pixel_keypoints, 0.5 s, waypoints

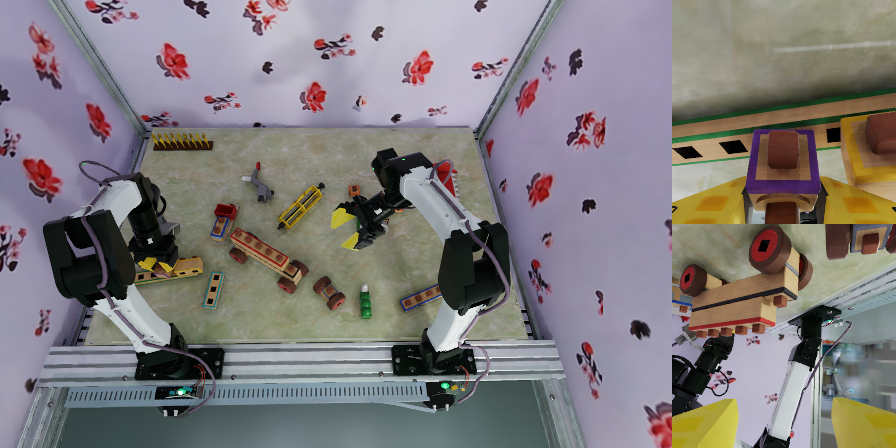R 12 24 816, -77 54 34, 43 83 -36, 48. L -450 110 908, -4 79 62, 100 4 0, 31. Camera 912, 2 -48 -88

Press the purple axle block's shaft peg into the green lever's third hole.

R547472500500499498510532501 L312509494329562496321562495
